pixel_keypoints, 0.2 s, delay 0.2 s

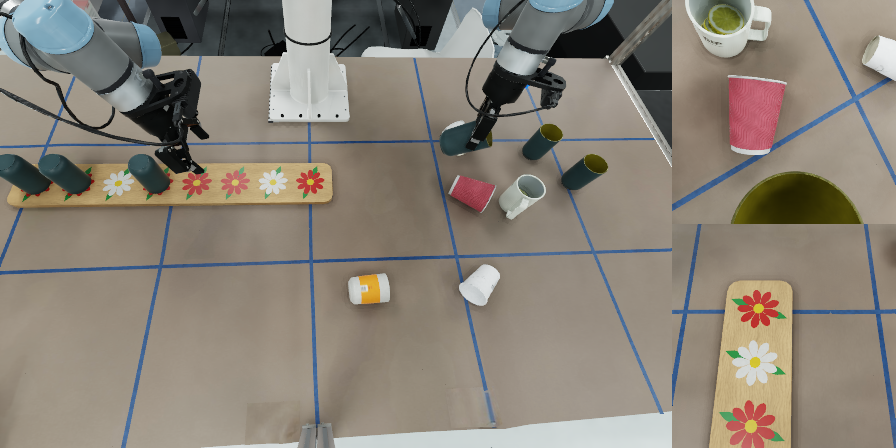R -284 -148 669, 28 38 88, 5 91 -41, 88. L 327 -204 743, -12 59 80, -41 70 -58, 69. Camera 810, 5 -41 -91

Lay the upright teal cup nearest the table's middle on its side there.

R324341490374369487368426489 L663302488633380506636363475
